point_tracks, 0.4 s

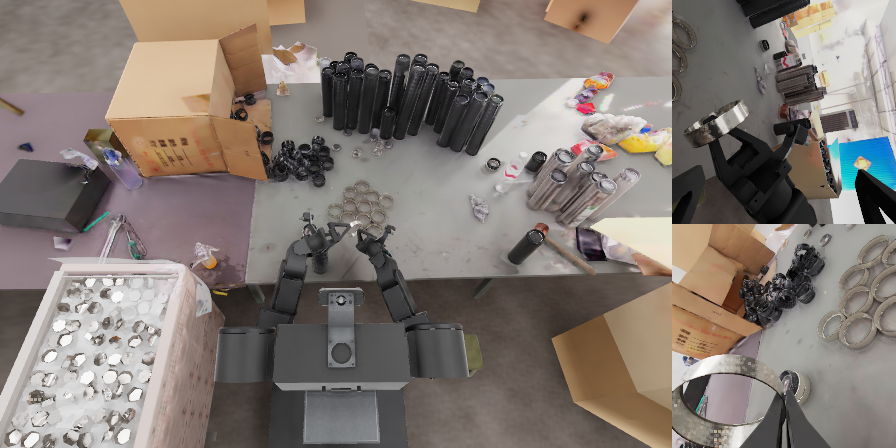R 88 31 1296, -45 -60 66, 60 34 72, 2. L 20 24 1181, 83 -36 42, 32 -31 -90, 99. Camera 1311, 0 -52 -85
0: (377.3, 254.1, 1.217)
1: (358.3, 231.5, 1.288)
2: (361.7, 233.4, 1.304)
10: (311.0, 245.2, 1.130)
11: (348.3, 225.9, 1.128)
12: (336.3, 236.3, 1.234)

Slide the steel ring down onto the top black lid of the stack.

0: (376.9, 260.4, 1.200)
1: (353.4, 234.1, 1.223)
2: (356.2, 233.2, 1.240)
10: (310.6, 245.2, 1.130)
11: (347.9, 225.8, 1.127)
12: (336.0, 236.3, 1.234)
